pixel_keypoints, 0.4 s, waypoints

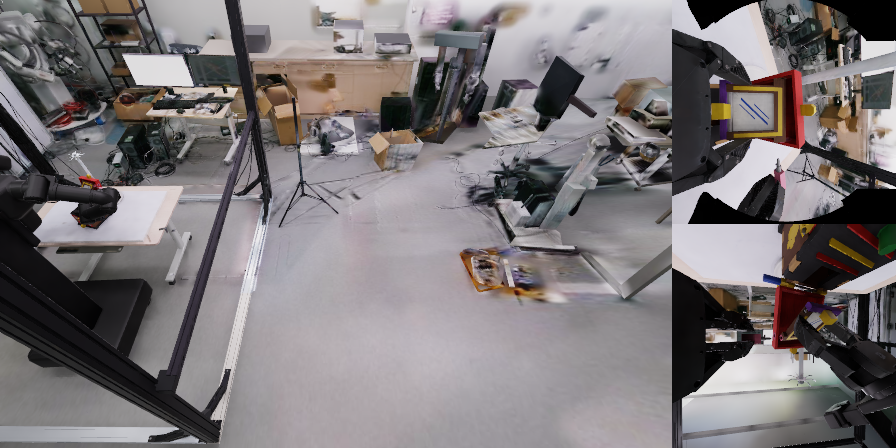R -1575 -226 2175, -25 -74 63, -1 -65 -76, 20. L -1719 -215 2230, 34 -9 93, 91 28 -31, 98. Camera 1713, 0 -67 -74

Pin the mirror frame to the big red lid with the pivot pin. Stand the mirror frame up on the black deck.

R264469500269451496267449504 L236454501259455506250452498
